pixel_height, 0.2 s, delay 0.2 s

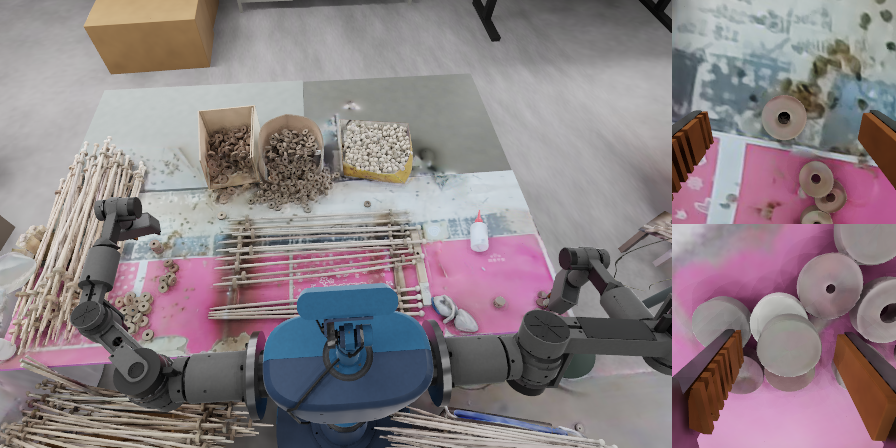R 686 1184 470, 0 100 -1, -48 0 -88, 42. L -660 1108 688, -8 95 31, 96 -1 27, 68. Camera 1212, -1 84 55, 100 1 0

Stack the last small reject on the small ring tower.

R549303024500500500478 L147235104500500500499
